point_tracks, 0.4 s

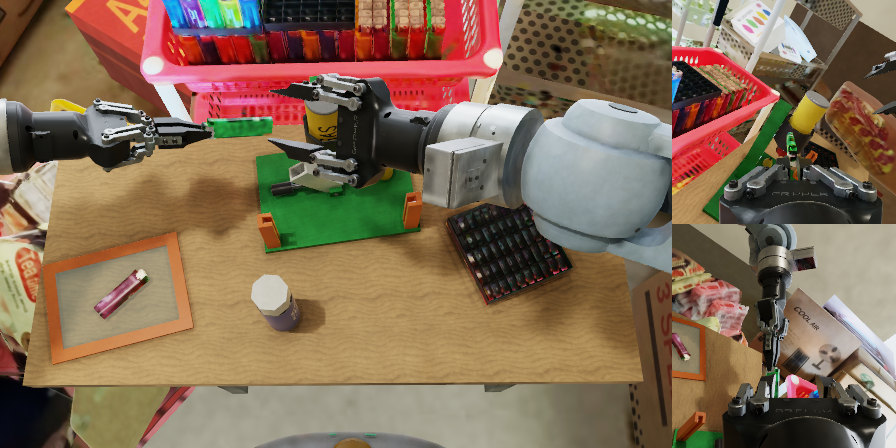R -55 -101 608, -79 -23 57, 5 -94 -32, 45. L -148 -102 708, 91 -9 40, 37 59 -72, 9. Camera 1364, -4 -34 -94
0: (383.6, 136.8, 0.540)
1: (277.7, 150.6, 0.619)
2: (278.8, 82.4, 0.598)
10: (85.8, 135.1, 0.661)
11: (204.8, 138.2, 0.698)
12: (199.0, 125.2, 0.719)

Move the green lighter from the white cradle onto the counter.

0: (349.0, 131.3, 0.559)
1: (254.8, 142.6, 0.642)
2: (247.3, 78.9, 0.613)
10: (55.0, 139.2, 0.626)
11: (180.1, 122.4, 0.654)
12: (176.9, 116.4, 0.671)
